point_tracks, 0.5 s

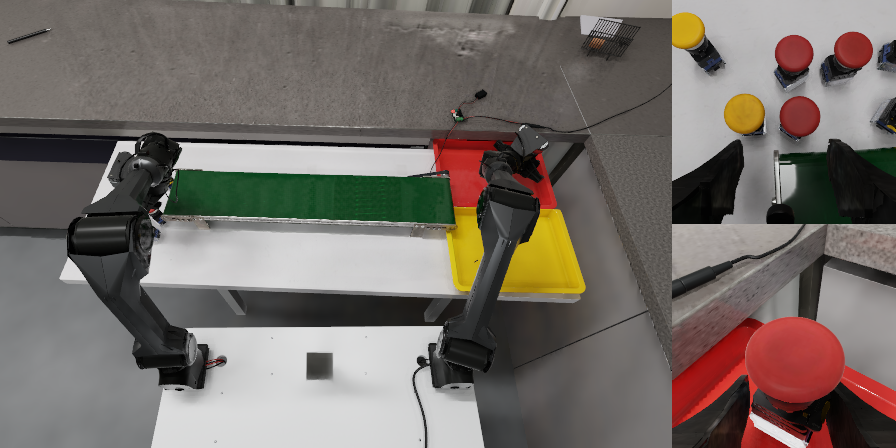R 543 -185 1063, 74 -20 65, 56 71 -42, 44. L -448 -65 910, -51 36 78, 10 -88 47, 48. Camera 896, 0 -50 -87
0: (510.1, 162.3, 0.985)
1: (520.2, 151.2, 1.076)
2: (537.8, 165.8, 1.049)
10: (156.9, 174.1, 0.816)
11: (154.7, 185.5, 0.926)
12: (145.4, 209.3, 0.894)

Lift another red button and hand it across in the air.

0: (507.9, 165.6, 1.010)
1: (519.9, 157.3, 1.097)
2: (528.8, 164.0, 1.084)
10: (159.2, 179.0, 0.844)
11: (152.6, 188.0, 0.950)
12: (140.7, 210.2, 0.915)
